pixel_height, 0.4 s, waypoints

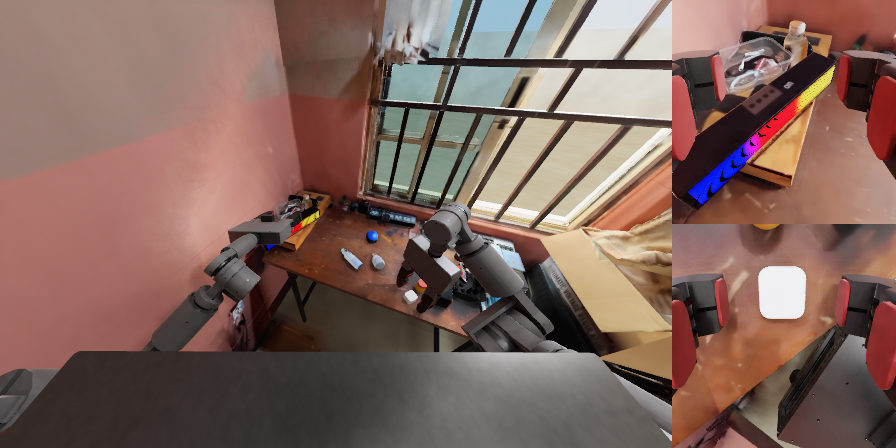R 318 756 377, 3 100 1, 43 0 -90, 106. L -237 560 662, 9 43 90, 100 -1 -10, 106. Base. Head 0 43. Camera 795, 0 68 73, 100 0 0

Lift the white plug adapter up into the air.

R411297024500500500500 L285215235500500500500 B500500500 E500500
